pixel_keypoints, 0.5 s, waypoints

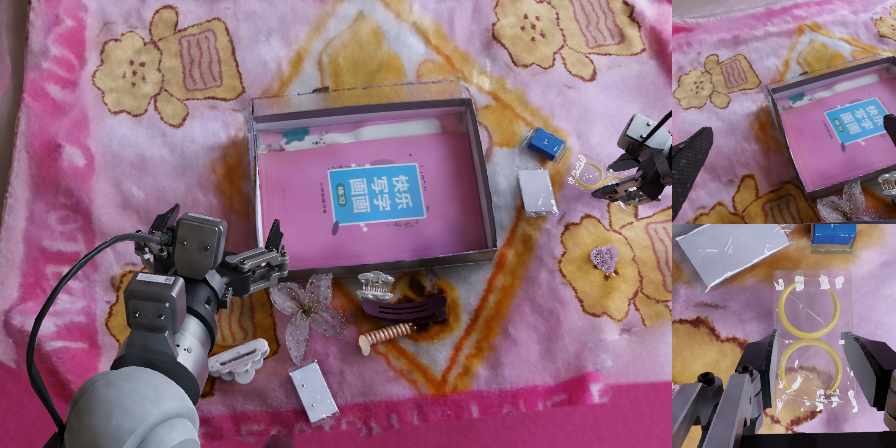R 368 -58 1142, -36 14 92, 51 -80 33, 45. L -112 -11 868, 13 -55 83, 99 15 -6, 100. Camera 1064, 0 -38 -93

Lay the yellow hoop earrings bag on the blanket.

R826414513760449518766432505
